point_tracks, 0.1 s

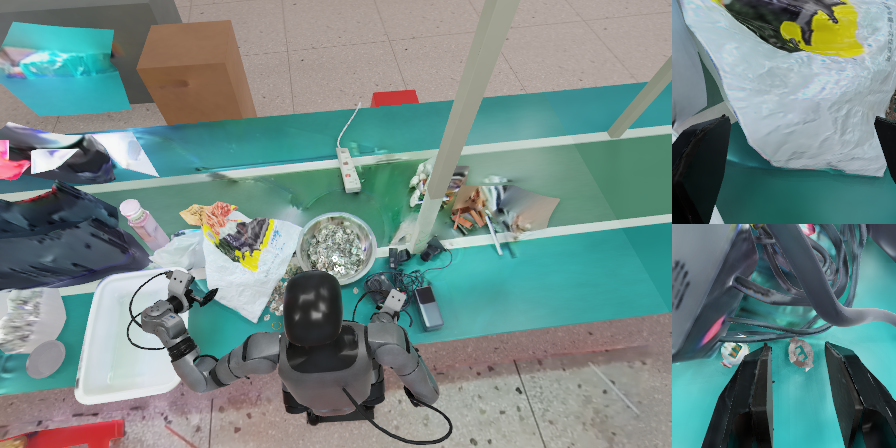R 177 280 1147, 31 -1 95, 86 42 -28, 29. L -382 176 1036, 38 -34 86, 91 32 -28, 80. Camera 1151, -2 -52 -85
0: (384.3, 321.8, 1.033)
1: (384.5, 308.0, 1.153)
2: (398.3, 315.5, 1.140)
10: (171.4, 307.3, 0.933)
11: (217.7, 291.4, 1.022)
12: (189.9, 278.8, 1.050)

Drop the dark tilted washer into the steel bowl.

0: (384.1, 322.9, 1.040)
1: (384.8, 309.1, 1.161)
2: (398.2, 316.4, 1.147)
